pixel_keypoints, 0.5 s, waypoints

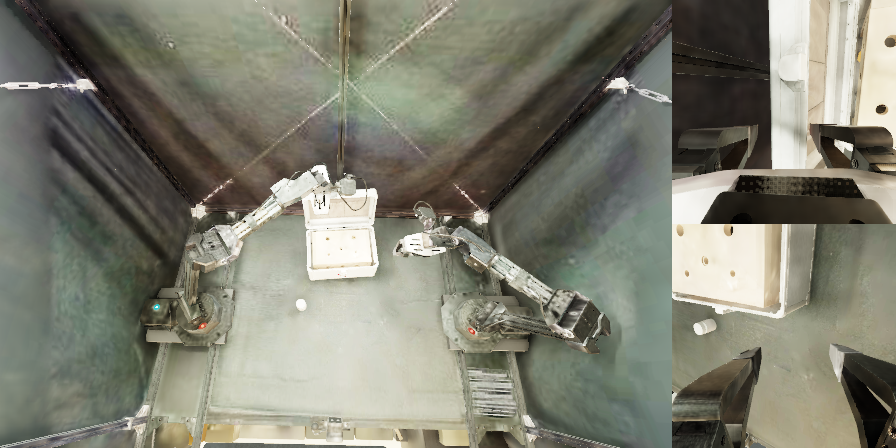R 214 91 970, -47 26 85, 88 7 47, 55. L -46 -97 1029, 12 8 99, 6 99 -9, 53. Camera 1137, 1 -44 -90

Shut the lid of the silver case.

R593531500557542500575543500 L481480451488494462487465452
